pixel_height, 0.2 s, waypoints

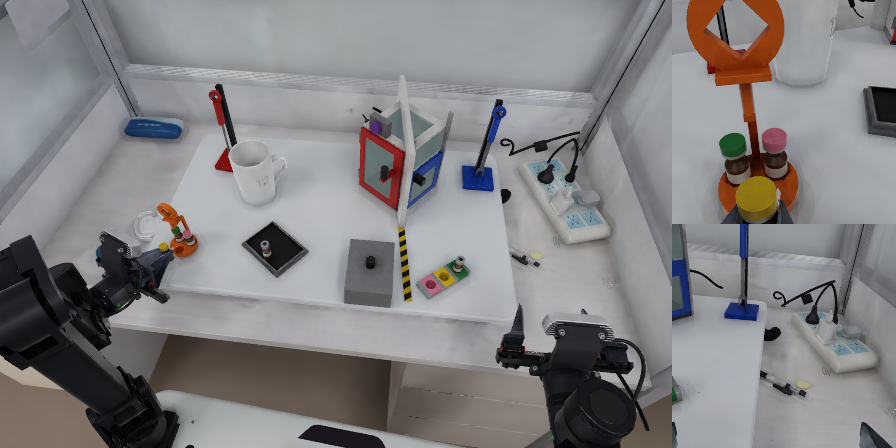R 316 608 300, 17 9 98, 98 -10 -16, 88. L -341 669 464, 50 20 84, 86 -2 -51, 15. Camera 710, -2 78 62, 100 2 0

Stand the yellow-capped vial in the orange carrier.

R552315102 L167249041501498502485
